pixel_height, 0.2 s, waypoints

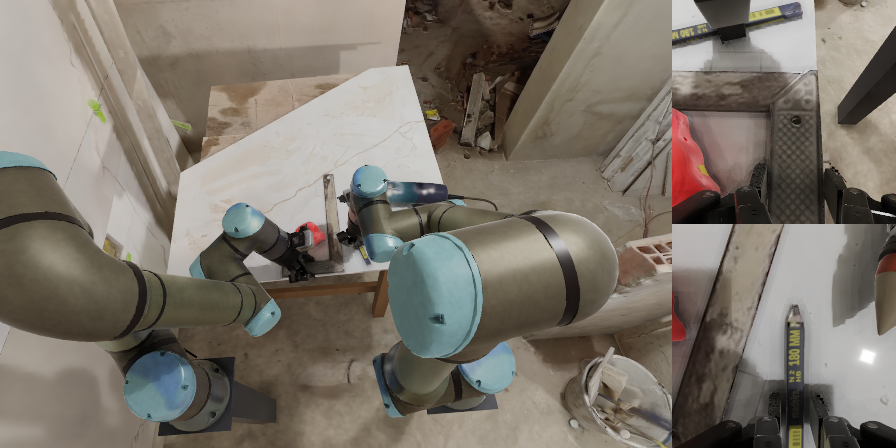R 48 934 467, -3 100 5, 92 1 39, 24. L -91 934 392, 39 92 4, 9 0 -100, 44. Camera 961, -2 87 49, 100 2 0

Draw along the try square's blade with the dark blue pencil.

R359242029500500500512 L309267027500500500512
